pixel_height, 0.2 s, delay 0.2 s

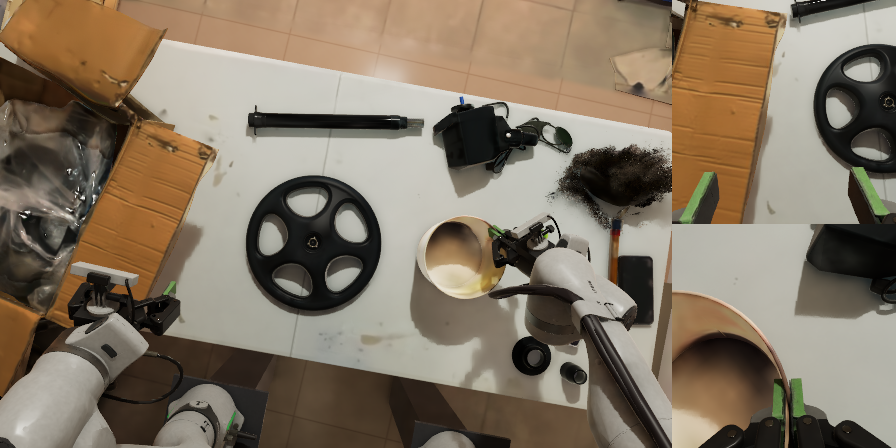R 371 1081 29, -39 79 48, 84 10 53, 8. L -315 781 -59, 7 87 50, 98 3 -19, 91. Camera 1194, 0 100 4, 100 0 0

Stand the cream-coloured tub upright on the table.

R495232113501501501542
